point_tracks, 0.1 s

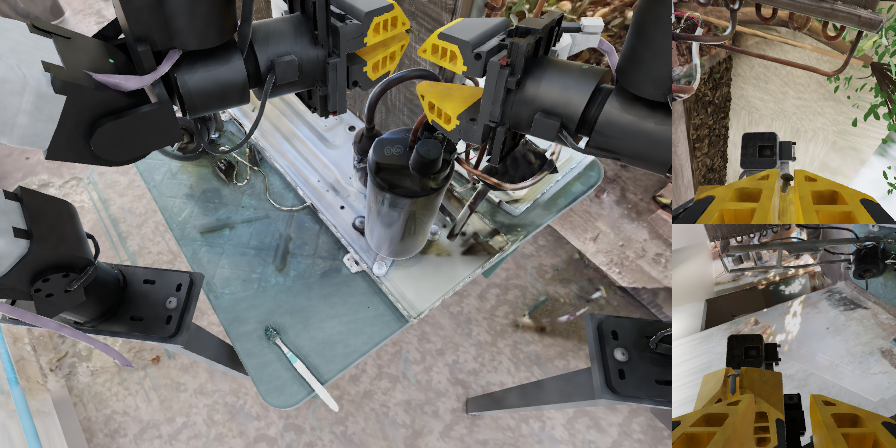R 86 -137 357, -73 -42 54, 9 72 68, 27. L 51 -168 352, 89 -33 30, -3 -71 -71, 6. Camera 722, -7 -45 -89
0: (573.8, 105.9, 0.292)
1: (434.7, 42.5, 0.341)
2: (430.5, 95.2, 0.373)
10: (264.7, 61.1, 0.316)
11: (395.4, 16.4, 0.343)
12: (393.1, 47.1, 0.361)

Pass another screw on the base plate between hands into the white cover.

0: (576.2, 94.0, 0.284)
1: (436.5, 23.3, 0.330)
2: (429.6, 80.0, 0.363)
10: (264.7, 73.6, 0.323)
11: (391.4, 31.8, 0.354)
12: (389.1, 59.3, 0.371)
